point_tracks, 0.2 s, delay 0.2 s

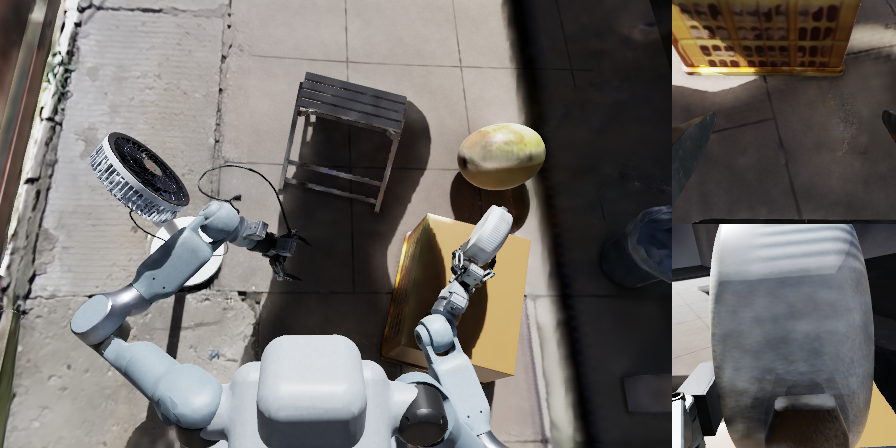R 409 63 1367, 54 -73 42, 83 53 -14, 77. L -84 112 1393, 70 40 59, -23 91 -35, 101. Camera 1749, 5 -34 -94
0: (464.4, 280.1, 1.316)
1: (467.5, 237.1, 1.374)
2: (498.2, 256.0, 1.360)
10: (273.7, 247.8, 1.322)
11: (301.1, 283.8, 1.372)
12: (311.6, 244.0, 1.414)

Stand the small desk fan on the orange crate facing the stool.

0: (460.5, 287.1, 1.334)
1: (482.6, 254.5, 1.382)
2: (496.8, 270.0, 1.370)
10: (273.4, 247.7, 1.322)
11: (300.6, 283.9, 1.372)
12: (311.2, 243.8, 1.415)
